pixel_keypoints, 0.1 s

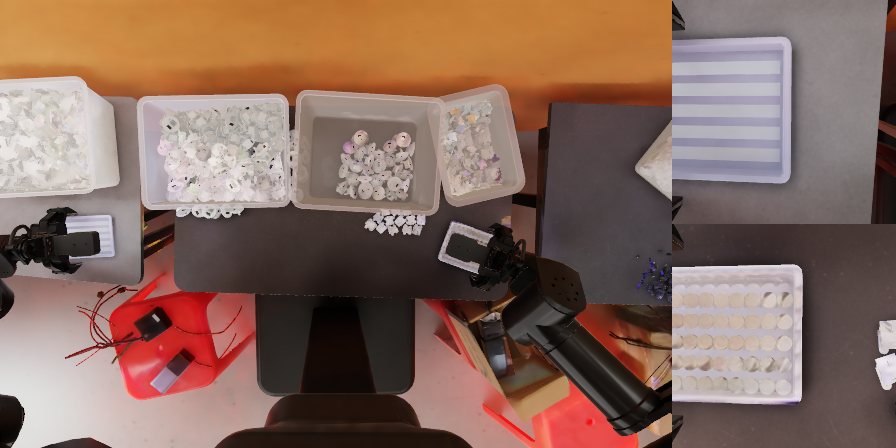R 341 69 946, -1 -7 100, 34 -94 -6, 107. L -602 34 943, -1 -6 100, 4 100 6, 107. Camera 950, 1 7 -100

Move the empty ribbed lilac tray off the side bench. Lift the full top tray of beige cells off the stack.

R664555509634580508653505508 L210528509249560508244479508
